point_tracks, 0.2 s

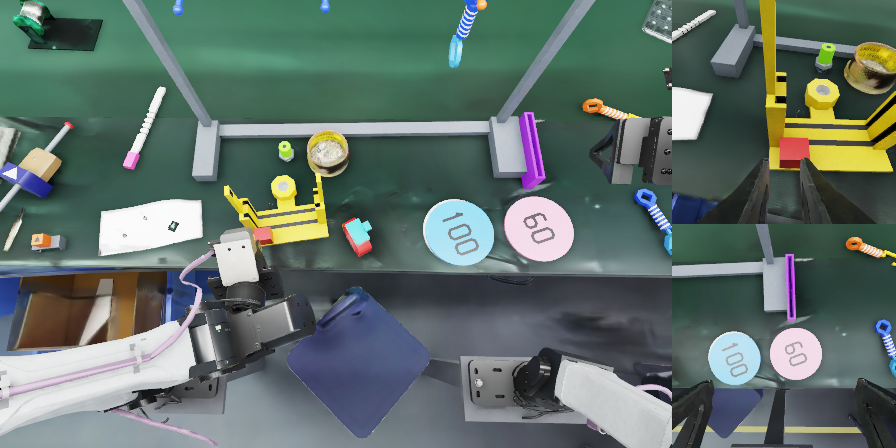R 365 -84 461, 0 -16 99, 100 2 1, 90. L -143 42 641, -10 -67 74, 99 -17 -2, 19. Camera 715, -2 -30 -95
0: (742.5, 152.0, 0.343)
1: (592.8, 153.2, 0.461)
2: (683.1, 155.3, 0.462)
10: (244.9, 308.3, 0.553)
11: (262.1, 246.9, 0.641)
12: (239.1, 250.8, 0.642)

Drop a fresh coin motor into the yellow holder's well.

0: (742.6, 152.0, 0.343)
1: (592.8, 153.2, 0.461)
2: (683.1, 155.2, 0.462)
10: (207.2, 296.7, 0.525)
11: (233.7, 250.3, 0.633)
12: (210.4, 255.0, 0.632)
